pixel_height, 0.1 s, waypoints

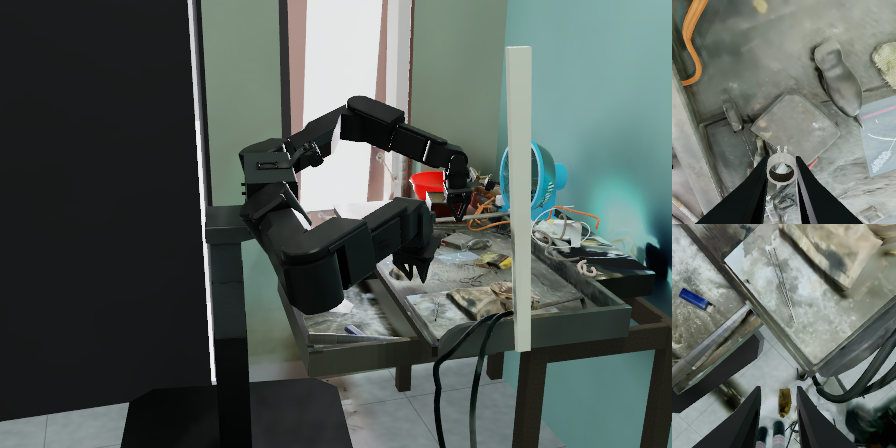R 171 667 1505, 17 94 30, 88 -1 -47, 27. L 343 729 2057, 9 100 1, -2 1 -100, 21. Base. Camera 806, 0 34 94, 100 0 0

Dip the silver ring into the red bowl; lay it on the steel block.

R417277138500500500501 L458219071500500500493 B500500500
